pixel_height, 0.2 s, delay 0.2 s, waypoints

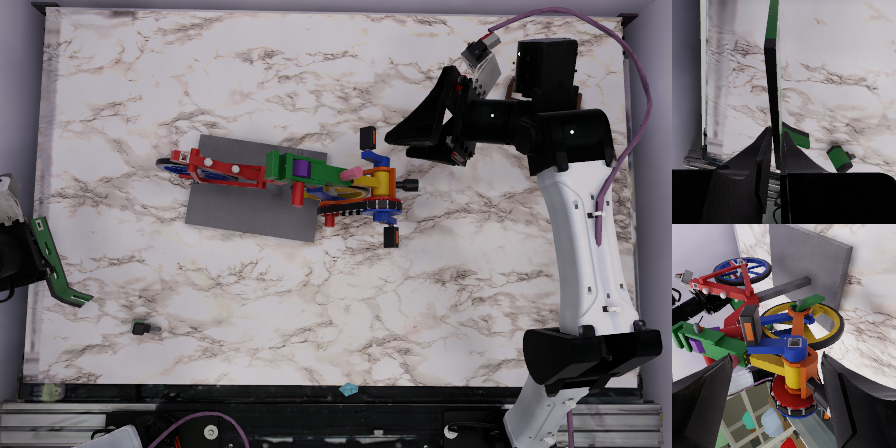R 109 647 176, -82 53 22, 53 85 -8, 73. L -462 736 -5, -13 97 20, 96 8 26, 5. Camera 853, 1 100 8, 100 -1 0

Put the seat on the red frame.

R406141205502500500501 L026228175542487513495
